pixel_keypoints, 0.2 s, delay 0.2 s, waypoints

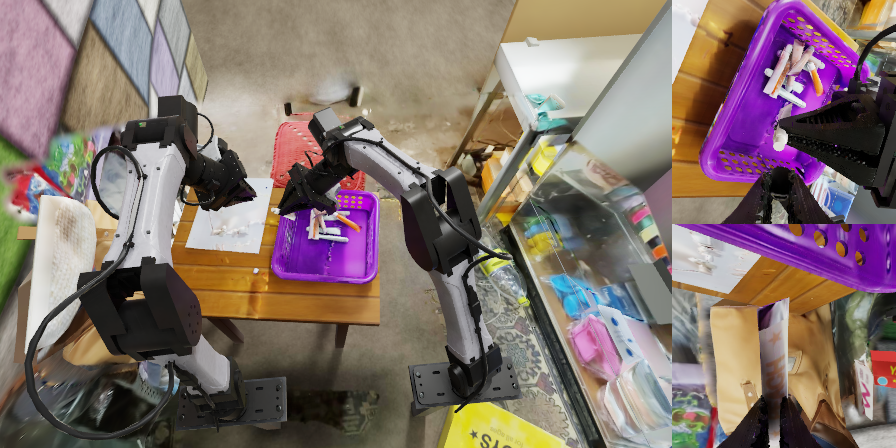R -111 -30 840, -75 57 33, 41 80 -44, 8. L -167 -58 773, 47 22 86, 76 -59 -26, 10. Camera 855, -1 -50 -87

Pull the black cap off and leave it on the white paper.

R491431518448477516452489519 L349414483403444485394456483
